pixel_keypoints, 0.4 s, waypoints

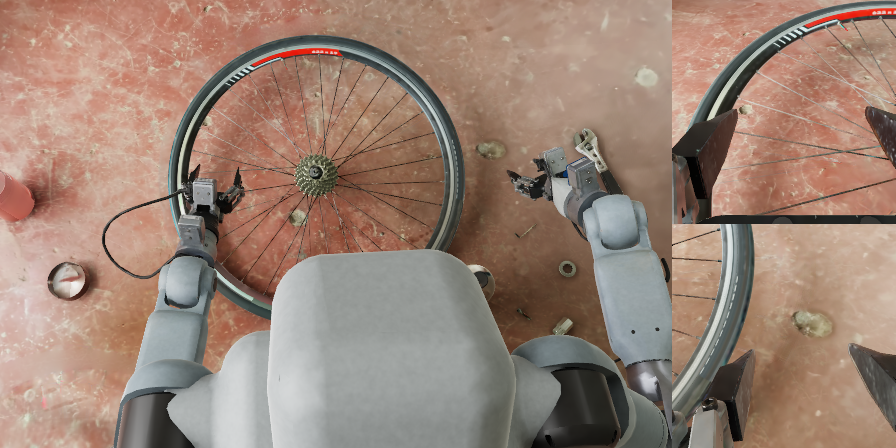R 395 -121 1324, -27 -40 88, 91 -40 10, 62. L -246 -118 1314, 6 -76 65, 100 7 -2, 81. Camera 1432, 0 -29 -96

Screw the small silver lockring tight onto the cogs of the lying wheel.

R759512518711520525739493527 L338505517371456531326456529
